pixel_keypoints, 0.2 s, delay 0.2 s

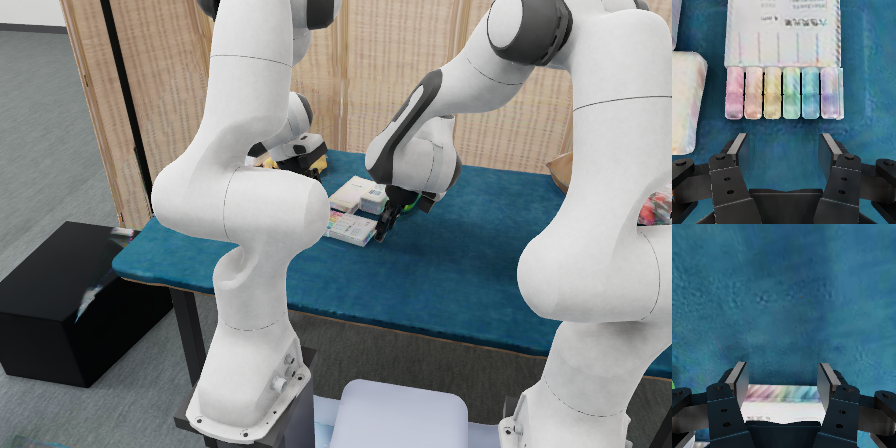R 116 12 1276, -26 72 65, -46 50 -74, 50. L -58 -34 1347, 34 86 38, -45 50 -74, 50. Camera 753, 0 -83 -56

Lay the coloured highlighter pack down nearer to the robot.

R565456504553503502543523506 L459421504471494506482476502
